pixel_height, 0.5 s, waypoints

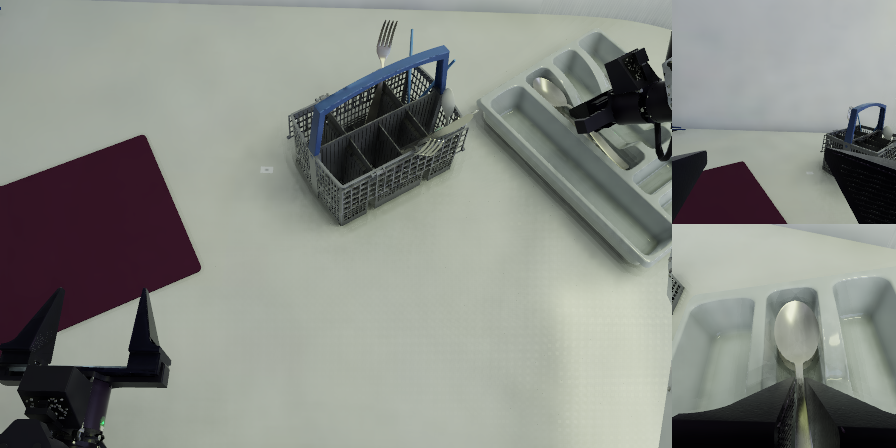R 400 780 612, -40 77 50, 84 9 54, 7. L -241 619 227, 2 3 100, 100 -4 -2, 88. Camera 833, 1 89 46, 100 -2 0

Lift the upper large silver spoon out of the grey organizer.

R597093119508500489493
